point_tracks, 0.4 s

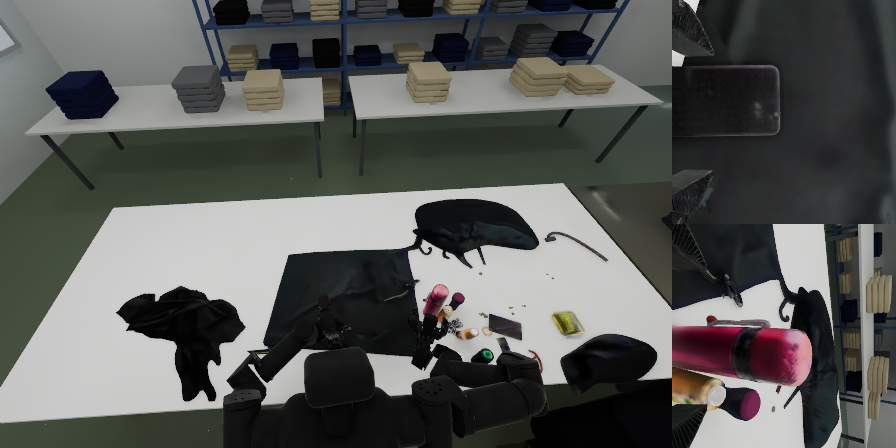R 408 374 1216, 39 -38 84, 92 25 -31, 108. L -1 495 1280, 12 51 85, 95 -32 6, 99. Camera 1350, -2 -65 -76
0: (428.0, 330.9, 1.115)
1: (416.3, 306.2, 1.236)
2: (446.8, 316.6, 1.196)
10: (332.4, 328.6, 1.178)
11: (348.3, 329.3, 1.283)
12: (323.4, 338.3, 1.277)

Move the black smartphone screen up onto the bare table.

0: (428.7, 329.6, 1.123)
1: (419.0, 303.6, 1.239)
2: (448.7, 316.4, 1.199)
10: (333.9, 330.6, 1.182)
11: (348.0, 333.5, 1.288)
12: (323.1, 342.5, 1.272)
